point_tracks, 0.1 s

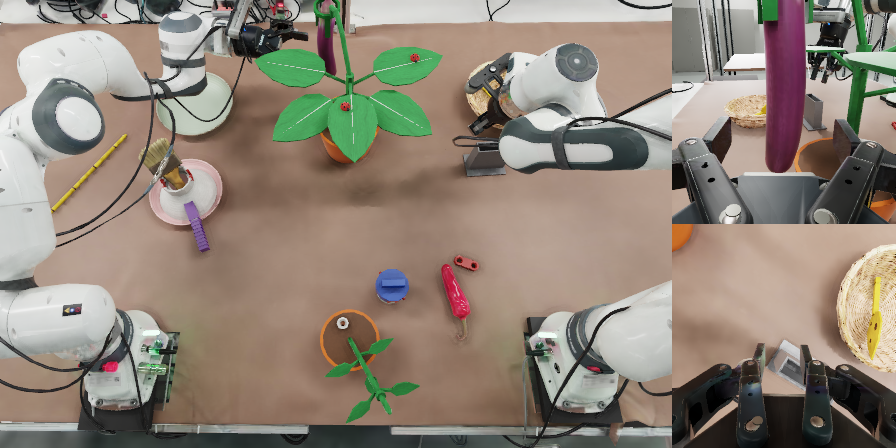R 352 -243 1009, -8 4 100, 80 -60 9, 35. L -80 -432 1030, 98 16 -7, -17 92 -34, 75. Camera 1053, -1 -35 -94
0: (504.2, 108.8, 0.889)
1: (471.6, 131.0, 1.006)
2: (488.8, 118.1, 1.011)
10: (257.0, 44.3, 1.038)
11: (300.0, 65.8, 1.013)
12: (307.6, 36.0, 1.046)

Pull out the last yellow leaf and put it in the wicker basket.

0: (489.7, 123.7, 0.882)
1: (461.6, 140.7, 1.002)
2: (478.6, 126.0, 1.002)
10: (257.0, 44.3, 1.037)
11: (300.0, 65.7, 1.013)
12: (307.6, 36.0, 1.046)
